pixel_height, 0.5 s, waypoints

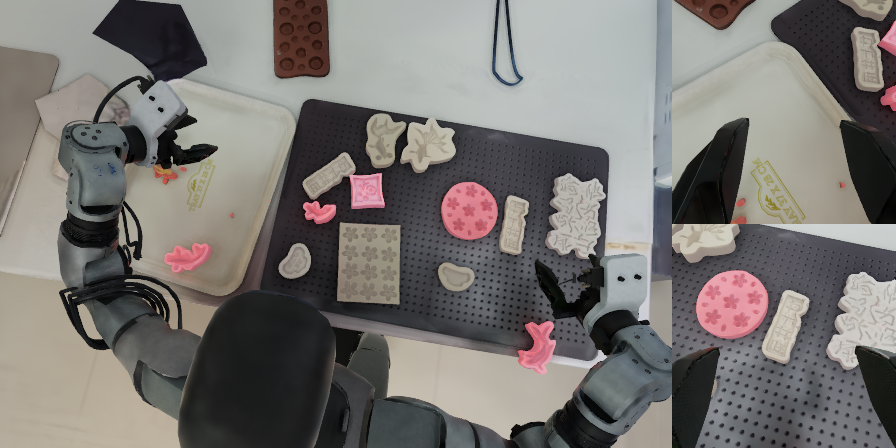R 334 616 78, -11 63 77, 99 5 10, 75. L -205 615 275, 59 69 42, 60 -3 -80, 53. Camera 774, 0 98 22, 100 0 0

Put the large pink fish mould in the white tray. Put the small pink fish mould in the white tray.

R554322108504537497499 L268178109494567518499
